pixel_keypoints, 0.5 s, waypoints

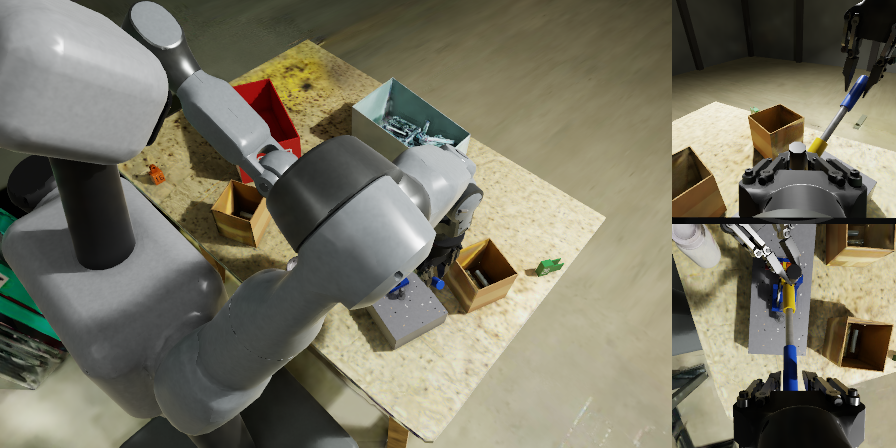R 188 107 946, 12 56 82, 82 -52 24, 31. L 119 41 1066, 86 47 20, -28 76 -59, 22. Camera 1045, 0 -61 -79

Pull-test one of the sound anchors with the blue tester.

R597537502591590506598581498 L506492502551536509552525496
